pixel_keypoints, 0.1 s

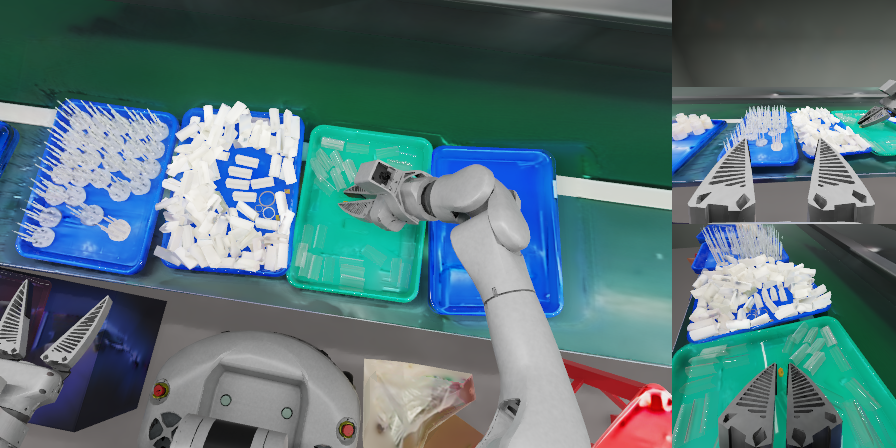R 24 -47 954, -53 -3 85, 40 -89 21, 19. L -423 113 766, 18 -80 57, 98 18 -5, 119. Camera 947, 1 -23 -97

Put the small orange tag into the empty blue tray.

R550464502508478502516452502
